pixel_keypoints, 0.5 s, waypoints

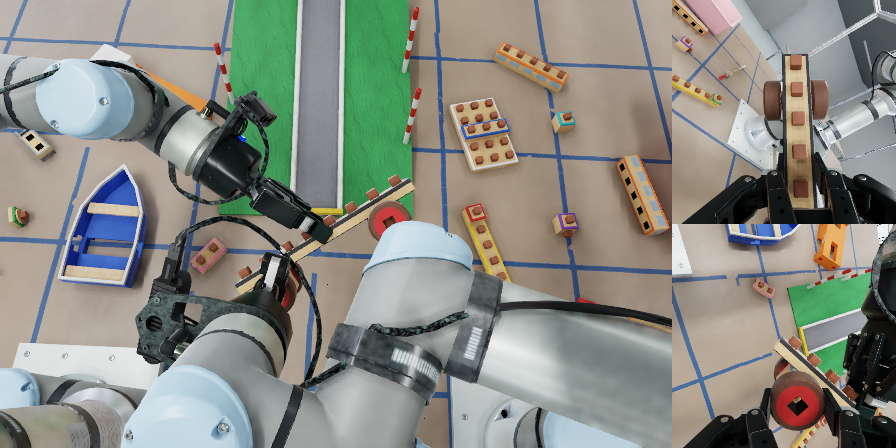R -74 84 603, 4 -15 99, 28 -95 -16, 52. L -17 9 641, 82 56 4, -5 15 -99, 32. Camera 900, 1 -39 -92

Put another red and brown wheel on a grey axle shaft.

R419655512436621505443585515 L408430500486512525487508476
